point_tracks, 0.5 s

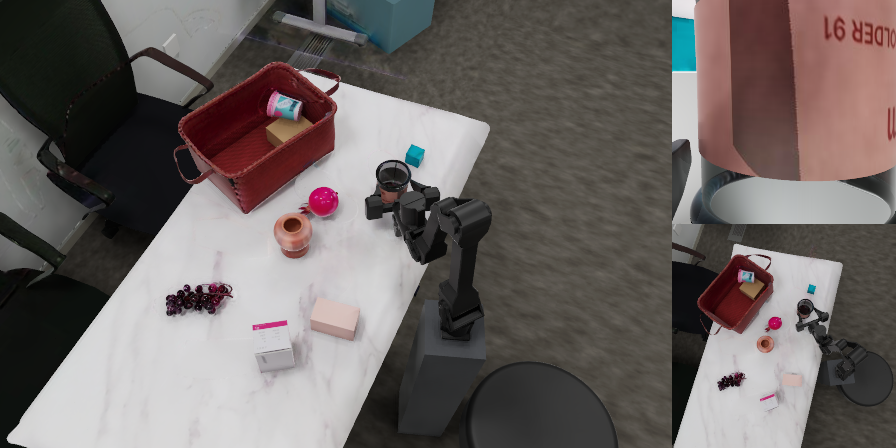R 152 -99 1524, -18 -67 72, -98 15 -10, 86. Camera 1298, 0 -55 -84
0: (407.5, 216.3, 1.437)
1: (414.9, 182.7, 1.530)
2: (375.1, 188.7, 1.519)

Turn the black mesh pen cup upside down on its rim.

0: (407.5, 216.1, 1.439)
1: (406.0, 184.1, 1.530)
2: (383.7, 187.4, 1.523)
